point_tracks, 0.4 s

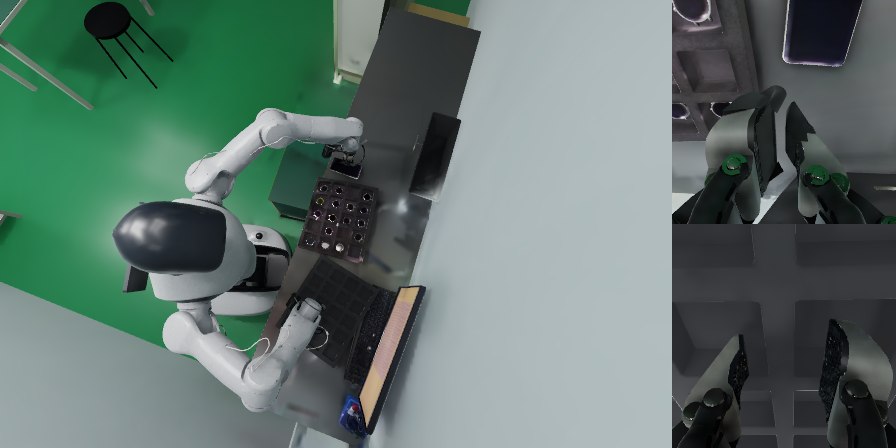R -89 404 1261, 7 26 96, 53 -83 18, 45. L 62 -300 1302, 0 24 97, 25 -94 23, 0. Camera 1373, 0 -23 -97
0: (312.9, 311.8, 1.145)
1: (313.1, 316.5, 1.255)
2: (320.7, 304.2, 1.267)
10: (350.0, 149.5, 1.185)
11: (349.4, 160.2, 1.304)
12: (348.4, 163.9, 1.300)

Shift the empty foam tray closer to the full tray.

0: (312.7, 311.4, 1.148)
1: (315.5, 312.2, 1.262)
2: (317.8, 308.4, 1.265)
